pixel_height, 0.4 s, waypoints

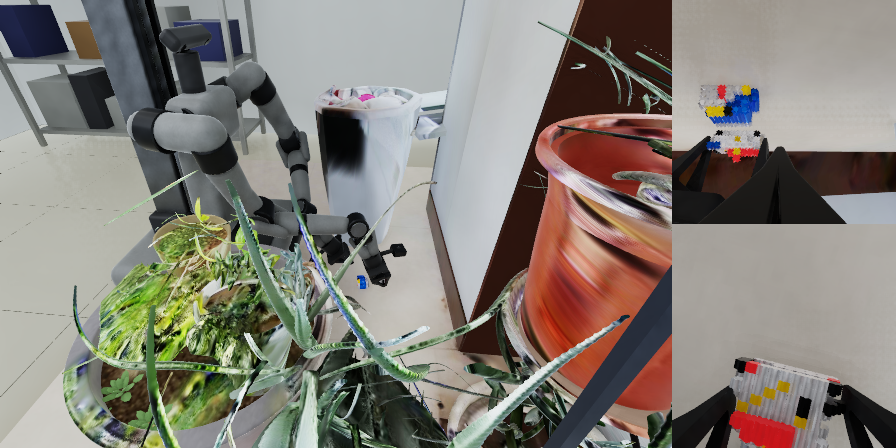R 152 780 822, 35 92 18, 23 10 -97, 66. L 50 747 861, 62 77 13, -12 -6 99, 0. Camera 818, 0 56 83, 100 0 0

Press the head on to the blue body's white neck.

R381277037500500499494 L350265062499501500501
